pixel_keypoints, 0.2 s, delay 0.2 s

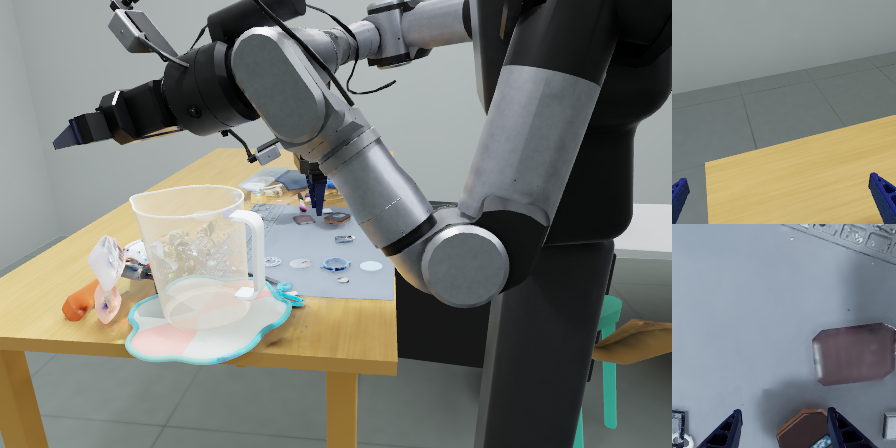R -40 -33 972, 0 94 34, -22 -33 92, 49. L -297 -109 610, -90 14 42, 36 -30 88, 103. Camera 346, 0 -94 -34

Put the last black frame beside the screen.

R504397429506500436503487427
